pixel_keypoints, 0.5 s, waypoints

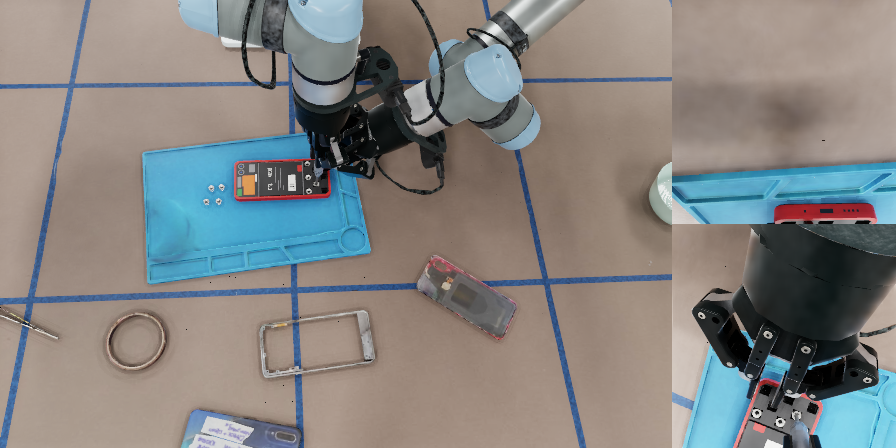R -25 -103 822, -5 41 91, 41 84 -35, 15. L -16 -109 900, -75 31 58, 6 91 -41, 22. Camera 805, 5 -41 -91

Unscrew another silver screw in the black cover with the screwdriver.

R482329501475396495487402507 L548359500491418501490389499
